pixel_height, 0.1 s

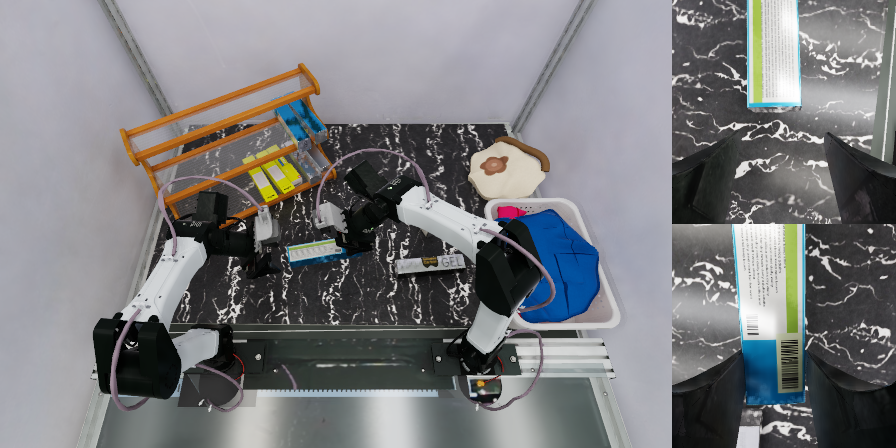R 16 819 419, -58 81 -9, -17 -2 98, 45. L -159 806 382, 82 56 14, 17 1 -99, 68. Camera 941, -2 86 51, 100 2 0

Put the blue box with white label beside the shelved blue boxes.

R348247114496500501490 L276258124499498504501
